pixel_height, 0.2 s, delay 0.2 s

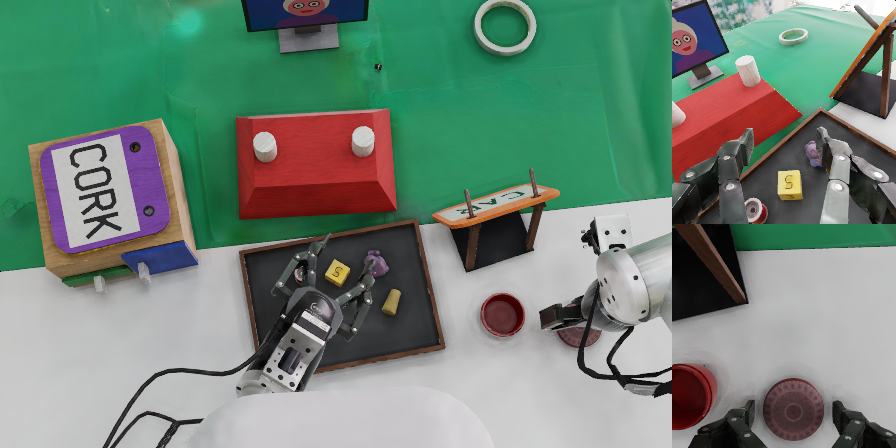R 341 1300 199, 0 100 0, 100 0 7, 80. L 13 1217 278, 39 46 80, 85 16 -51, 60. Camera 1314, 0 97 26, 100 0 0

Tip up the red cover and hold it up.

R580324014500500500502 L287203105505488491490
